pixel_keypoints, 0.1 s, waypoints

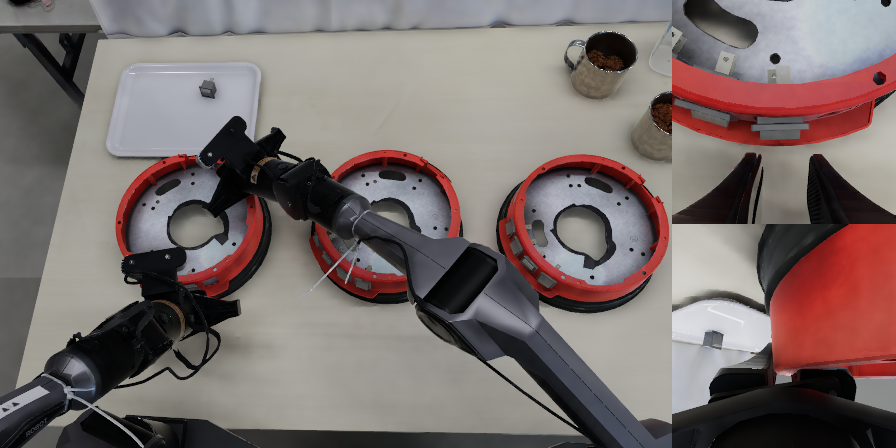R -178 -94 906, -61 -21 76, -60 75 -27, 13. L -207 117 826, 2 -2 100, 99 -12 -2, 24. Camera 853, -7 -38 -92

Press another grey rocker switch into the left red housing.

R427440511394420512386435516 L329637504364614504346617503
